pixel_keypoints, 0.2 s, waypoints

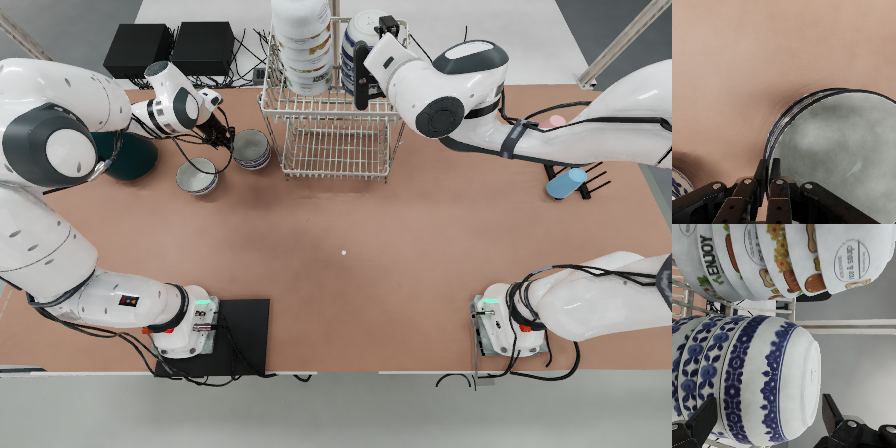R 101 -424 637, -18 -74 65, -8 -65 -76, 88. L -412 -298 1016, 18 32 93, 97 -24 -10, 8. Camera 936, -2 -36 -93

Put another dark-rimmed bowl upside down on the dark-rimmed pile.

R559269479541282487544199475 L371347462393378467390379465
